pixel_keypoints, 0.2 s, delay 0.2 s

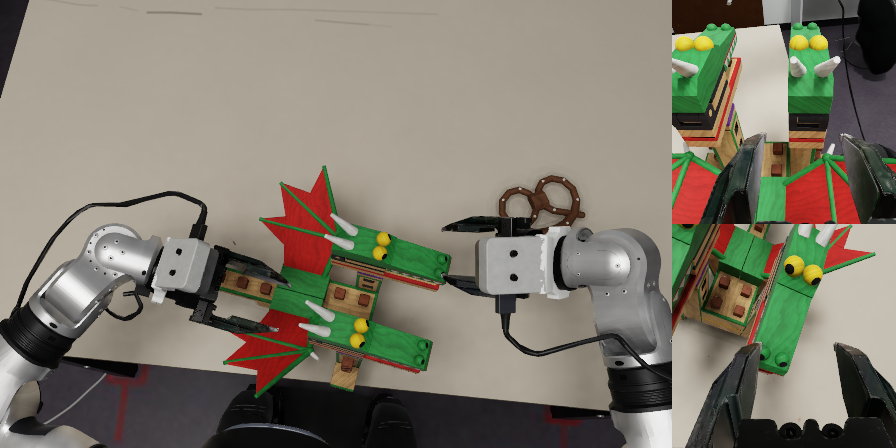R 119 30 666, -71 -4 70, 0 -100 -5, 44. L -65 85 684, 92 31 22, -25 93 -27, 45. Camera 919, 0 -30 -95

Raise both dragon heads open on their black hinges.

R724573559602602507614510541 L334574483436678472456582477
